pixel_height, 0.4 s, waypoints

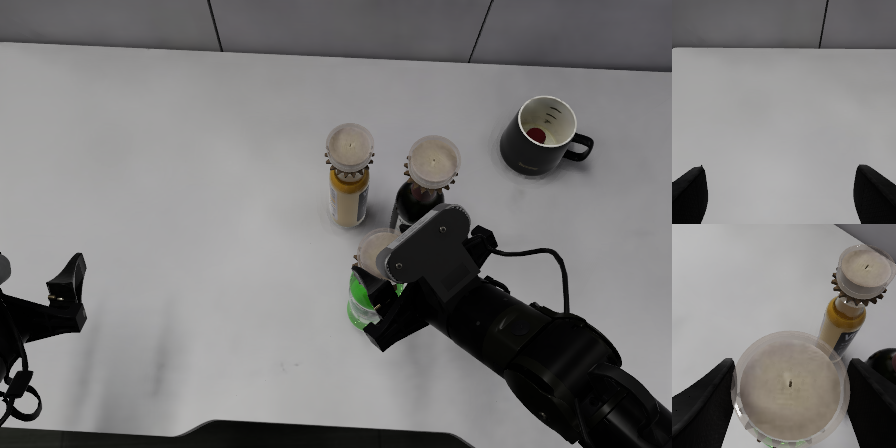R 50 585 179, -51 64 58, 75 0 66, 56. L -303 605 175, 3 57 82, 100 0 -4, 78. Camera 865, 0 94 34, 100 0 0

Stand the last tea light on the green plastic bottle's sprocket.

R384259271499499499460 L035267260500500500501
